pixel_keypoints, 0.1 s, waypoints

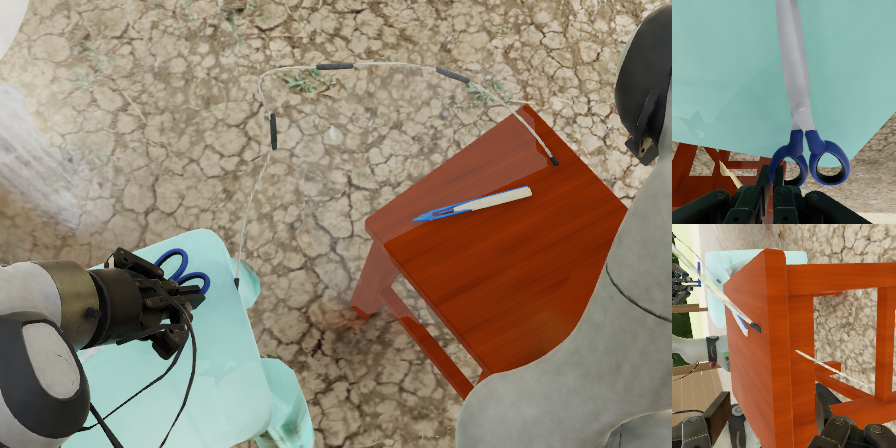R 357 -84 1200, -69 67 25, 41 8 91, 72. L -160 81 1109, 52 -1 85, -56 -76 33, 7. Camera 1432, 0 -38 -93

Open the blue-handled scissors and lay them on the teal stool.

R861290511785386507791404505 L273620501344599501353621503
